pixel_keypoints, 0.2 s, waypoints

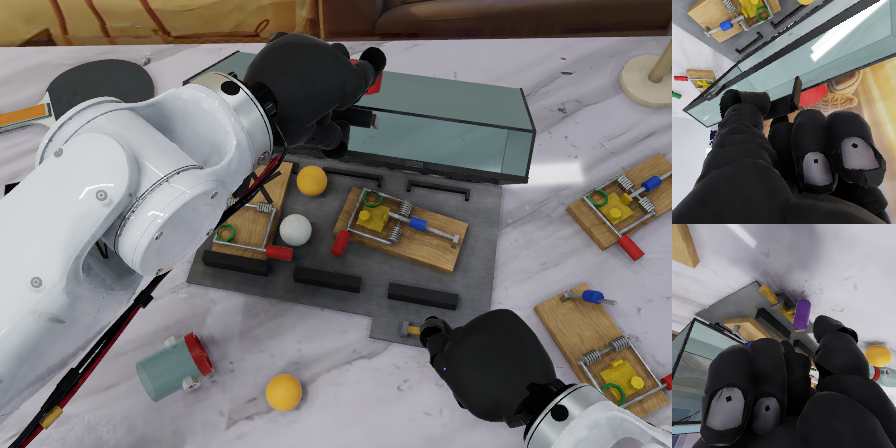R 128 141 636, -14 30 94, 17 95 -28, 35, tips -60 -108 191, -48 -153 203, -50 -116 104, -25 -109 113, -14 -107 107. L 13 -106 577, 53 23 82, 17 -97 17, 14, tips -15 124 205, -5 135 201, -23 116 122, -2 109 119, 11 106 111. Camera 698, -4 -48 -88

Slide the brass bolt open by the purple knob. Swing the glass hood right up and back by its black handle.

R667681500616658501629744499t501499500i500500500 L444186511520268508517297512t500500500i500500500
